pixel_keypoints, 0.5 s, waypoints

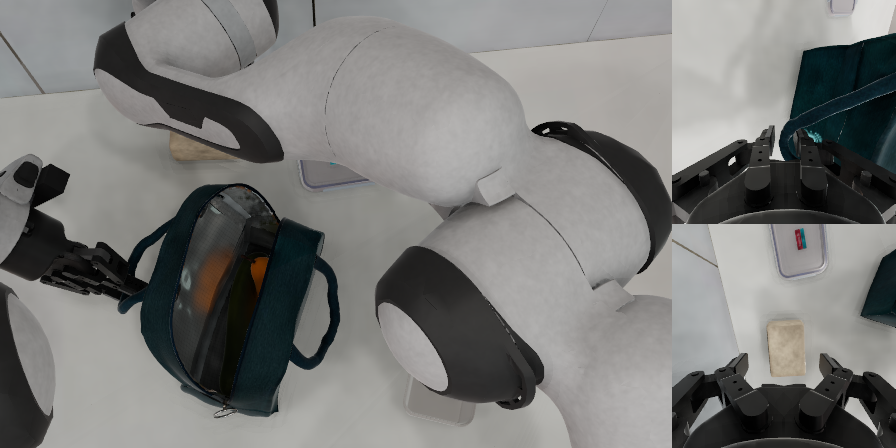R -166 -163 1026, 1 36 93, -4 93 -36, 85. L -254 79 973, 68 44 59, 72 -22 -66, 24. Camera 1017, 0 -36 -93

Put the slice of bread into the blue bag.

R362286569378303562375410563 L203535500301593501283601498
